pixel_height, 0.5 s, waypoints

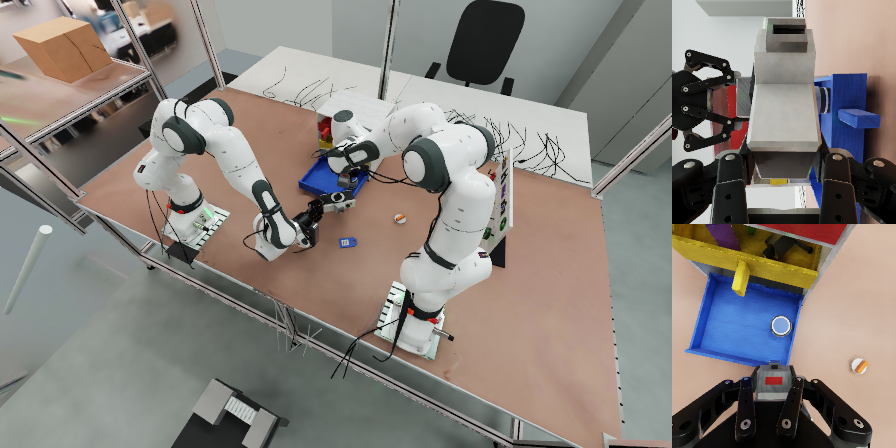R 43 898 911, 5 98 17, 96 0 -29, 51. L -45 938 795, 66 3 75, -3 100 -2, 43. Camera 1069, 0 81 59, 100 0 0

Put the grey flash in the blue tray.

R343184095498514501460 L325204131500500500460
